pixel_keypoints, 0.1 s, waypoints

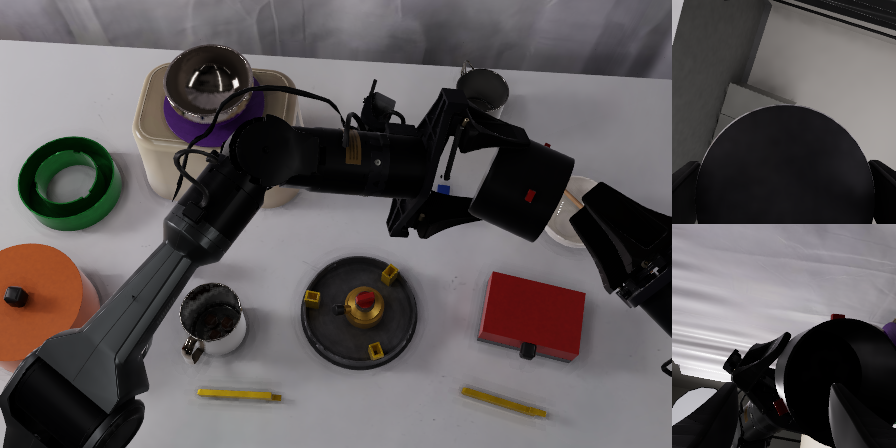R 223 -10 602, -62 -72 31, 12 30 95, 50. L 146 -47 661, 96 6 27, 24 -68 -69, 86. Camera 981, 0 -44 -90

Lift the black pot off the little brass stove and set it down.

R861643501767464504750500497 L540404511674376523651455477
